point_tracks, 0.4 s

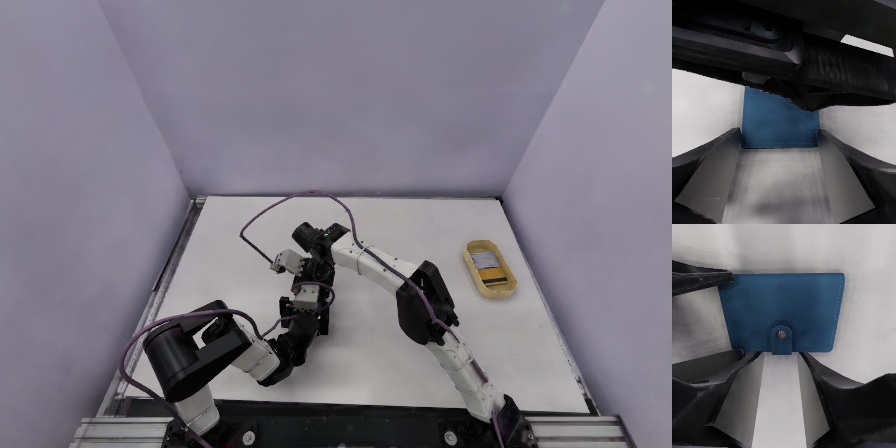R -45 192 918, -31 61 73, 14 -73 67, 30. L -75 236 902, 12 -47 88, 99 10 -8, 74. Camera 857, -1 -66 -75
0: (332.9, 270.4, 0.831)
1: (318.4, 299.7, 0.901)
2: (321.5, 284.2, 0.935)
10: (299.8, 343.0, 0.797)
11: (325.9, 311.0, 0.898)
12: (292.5, 306.9, 0.906)

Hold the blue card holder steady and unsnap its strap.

0: (329.7, 270.7, 0.833)
1: (315.8, 300.1, 0.903)
2: (318.5, 284.9, 0.936)
10: (299.6, 343.5, 0.797)
11: (323.9, 311.6, 0.899)
12: (294.7, 307.8, 0.906)
